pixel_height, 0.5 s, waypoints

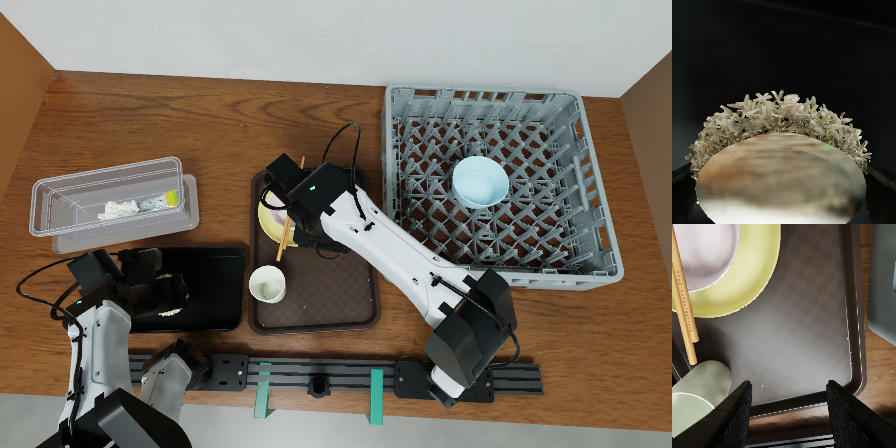R -10 672 218, 5 99 9, 99 -3 -16, 45. L -363 795 133, -1 96 28, 98 -5 21, 82. Camera 841, 1 94 35, 100 -1 0

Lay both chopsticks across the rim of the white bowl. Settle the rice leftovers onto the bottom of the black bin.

R328240168499500499501 L170284058549554502496
